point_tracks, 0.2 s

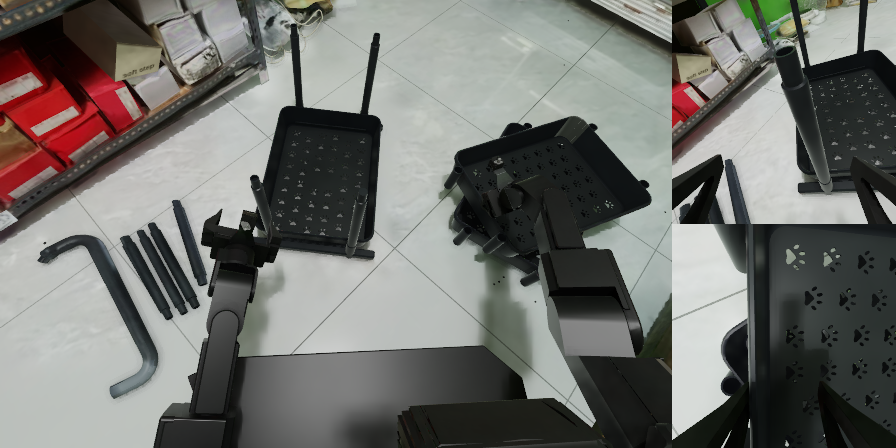R 424 -59 915, -3 7 100, 93 -36 5, 51. L -188 -8 703, -5 -70 71, 93 22 29, 99. Camera 951, 4 -43 -90
0: (517.7, 195.3, 0.796)
1: (480.8, 207.0, 0.914)
2: (504.5, 197.7, 0.917)
10: (236.8, 265.7, 0.618)
11: (274.0, 226.6, 0.720)
12: (216.2, 213.7, 0.686)

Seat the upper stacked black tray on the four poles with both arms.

0: (508.2, 196.8, 0.815)
1: (472.4, 208.8, 0.931)
2: (495.1, 199.8, 0.938)
10: (236.7, 264.9, 0.616)
11: (274.0, 225.7, 0.719)
12: (216.0, 212.8, 0.685)
